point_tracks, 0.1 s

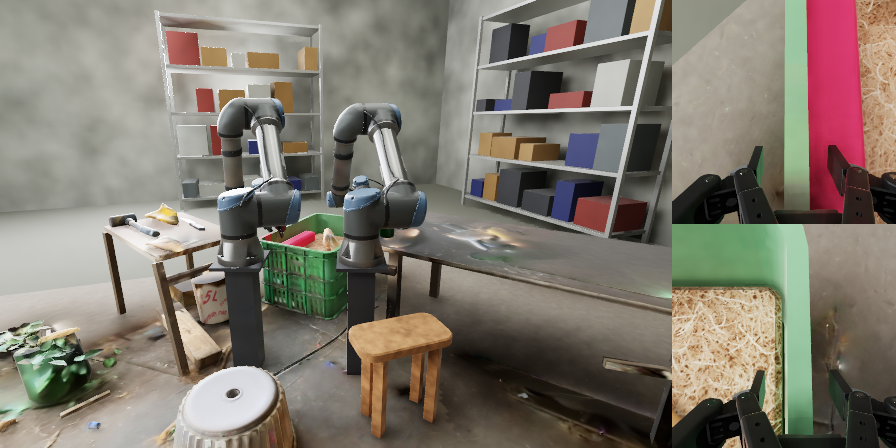R 171 41 1862, 17 80 58, 89 12 -43, 56. L -303 57 1811, 17 79 59, 90 12 -42, 57. Camera 861, 0 -96 -28
0: (365.5, 213.2, 1.793)
1: (361.6, 230.8, 1.879)
2: (375.1, 232.6, 1.846)
10: (270.8, 216.3, 1.741)
11: (283.4, 236.2, 1.795)
12: (271.1, 234.1, 1.827)

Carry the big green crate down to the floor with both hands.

0: (365.1, 210.6, 1.783)
1: (361.2, 228.5, 1.868)
2: (374.8, 230.3, 1.835)
10: (270.0, 213.9, 1.730)
11: (282.8, 233.9, 1.784)
12: (270.3, 231.9, 1.817)
